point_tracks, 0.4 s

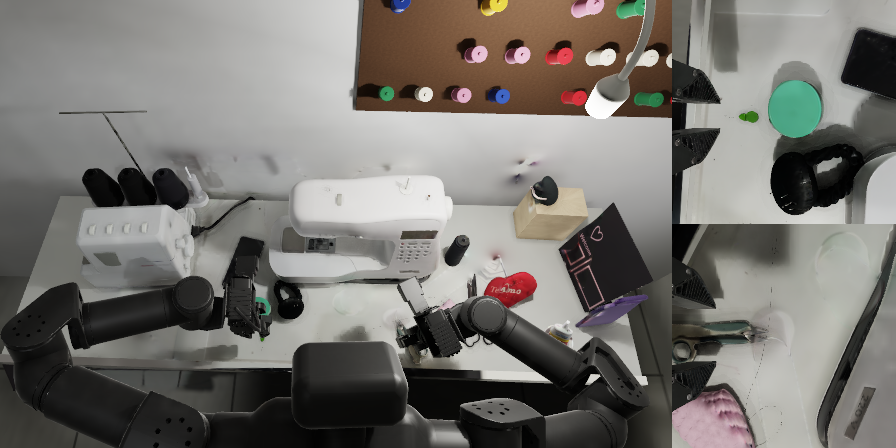R 197 278 1176, -9 27 96, 90 -38 19, 50. L -195 264 1142, -2 46 89, 100 -4 4, 25. Camera 1243, 1 -46 -89
0: (427.6, 332.2, 1.061)
1: (402.1, 340.4, 1.169)
2: (426.3, 328.5, 1.182)
10: (248.8, 318.4, 1.035)
11: (265.3, 331.5, 1.143)
12: (247.0, 332.4, 1.141)

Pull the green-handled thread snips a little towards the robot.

0: (426.5, 331.1, 1.066)
1: (401.4, 340.4, 1.174)
2: (425.4, 328.2, 1.188)
10: (248.7, 318.4, 1.035)
11: (265.2, 331.5, 1.142)
12: (246.9, 332.4, 1.141)
